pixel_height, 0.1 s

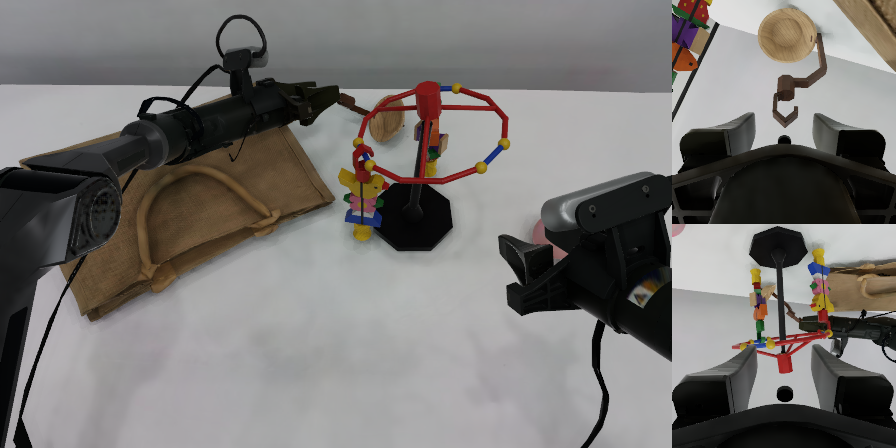R 176 451 270, -34 55 76, -92 -5 -38, 44. L -37 579 603, 81 20 55, -57 49 65, 53. Camera 698, -2 84 54, 100 2 0

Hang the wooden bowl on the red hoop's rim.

R533239247500500500501 L327094111499501503501
